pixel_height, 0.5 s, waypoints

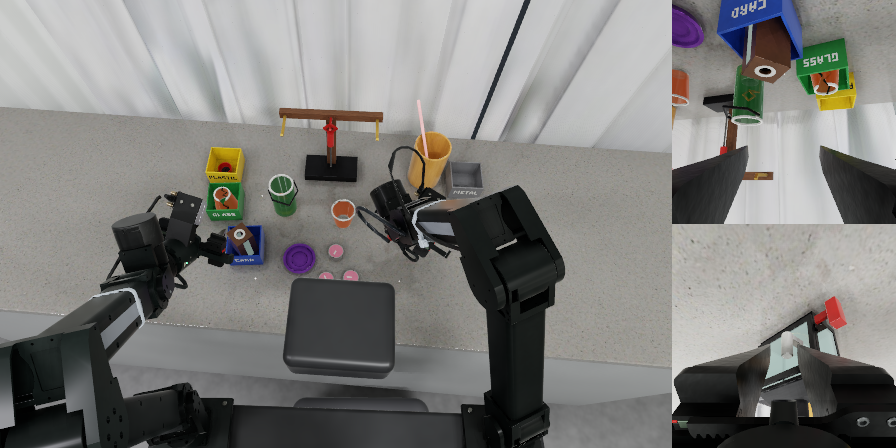R 175 853 403, 29 89 36, -79 1 61, 25. L -240 737 358, 24 63 73, -95 0 32, 55. Camera 920, 0 89 45, 100 0 0

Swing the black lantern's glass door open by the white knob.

R414234065501501501490 L209230183500501500501
